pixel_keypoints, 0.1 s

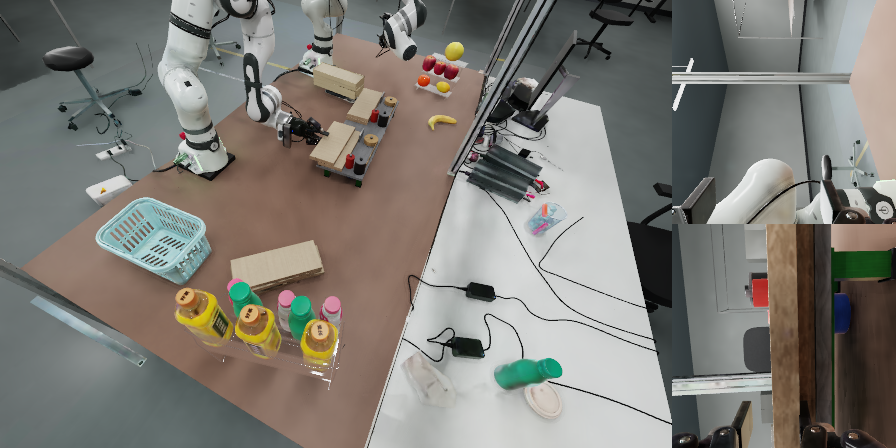R -46 -389 1226, 92 37 -10, -13 56 82, 35. L 229 -1023 1409, -29 -76 58, -5 62 78, 74. Camera 874, 7 -59 -81

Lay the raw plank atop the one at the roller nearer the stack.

R464358502489362498487380507 L553217500
